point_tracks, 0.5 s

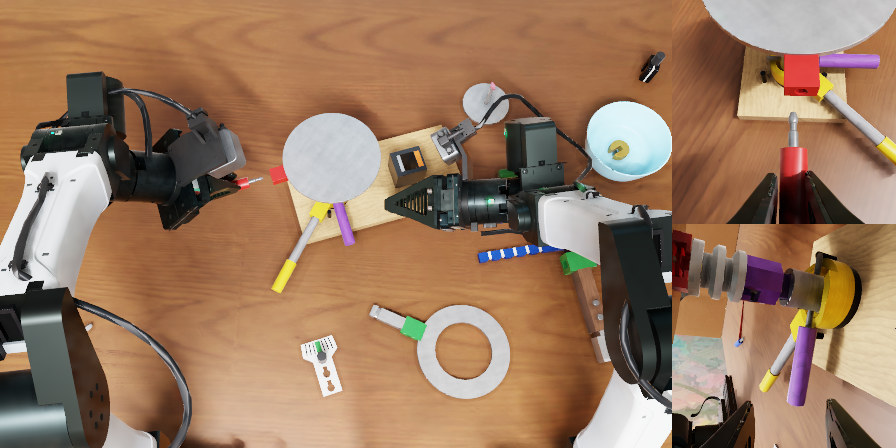R 81 -24 876, -94 3 34, 34 5 94, 31. L -133 -49 828, 68 2 74, 31 90 -31, 13. Camera 898, 0 -33 -94
0: (490.4, 201.8, 0.835)
1: (392.6, 204.5, 0.852)
2: (402.4, 207.4, 0.900)
10: (143.1, 177.5, 0.740)
11: (232.4, 196.2, 0.823)
12: (225.5, 173.1, 0.833)

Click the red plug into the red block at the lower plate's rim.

0: (490.5, 201.8, 0.835)
1: (392.7, 204.5, 0.852)
2: (402.3, 207.4, 0.899)
10: (145.3, 178.9, 0.739)
11: (233.8, 192.9, 0.823)
12: (229.7, 178.8, 0.829)
